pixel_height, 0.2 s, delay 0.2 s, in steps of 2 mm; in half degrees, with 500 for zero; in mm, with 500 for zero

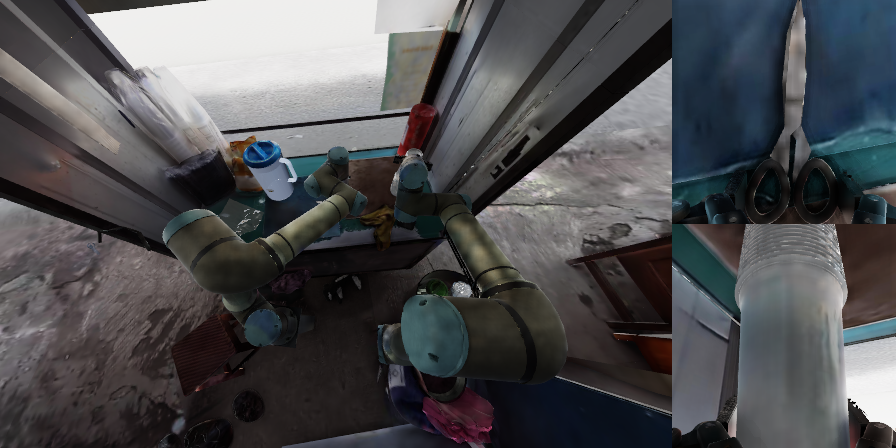R 289 605 596, 29 57 77, -93 0 36, 72. L -18 795 507, 0 100 0, 12 0 99, 65. Camera 1654, -5 89 44, 100 5 0

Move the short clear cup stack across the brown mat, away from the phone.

R412160525500500500460 L340203435500500500460
